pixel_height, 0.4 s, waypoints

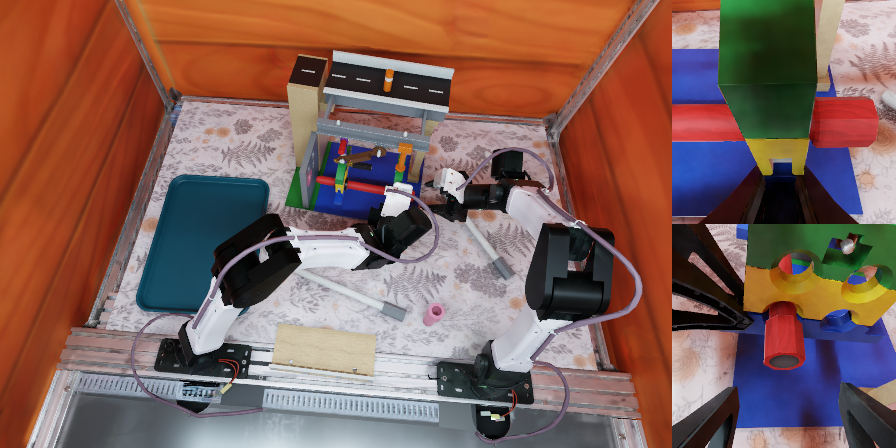R 231 821 511, -80 51 32, 22 -25 94, 56. L 151 842 496, 20 48 85, 98 -1 -22, 18. Camera 940, 1 88 47, 100 -2 0

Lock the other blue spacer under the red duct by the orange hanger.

R428196119500500500501 L391208086507496501482
